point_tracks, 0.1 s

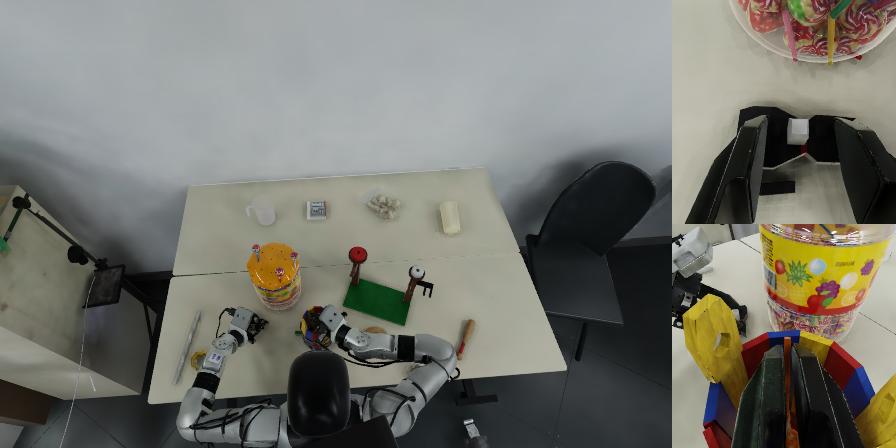R -66 260 1051, -78 -28 56, 58 -66 48, 3. L -249 302 1174, 37 -27 89, 89 36 -27, 36. Camera 1159, 0 -57 -82
0: (346.4, 335.7, 0.984)
1: (309.9, 319.9, 1.046)
2: (314.8, 313.6, 1.056)
10: (232.9, 341.0, 1.067)
11: (264.1, 324.1, 1.166)
12: (249.1, 316.4, 1.182)

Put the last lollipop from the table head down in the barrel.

0: (346.6, 334.9, 0.986)
1: (310.2, 318.1, 1.046)
2: (314.5, 312.5, 1.056)
10: (232.9, 341.0, 1.067)
11: (263.9, 324.0, 1.167)
12: (249.2, 316.5, 1.181)
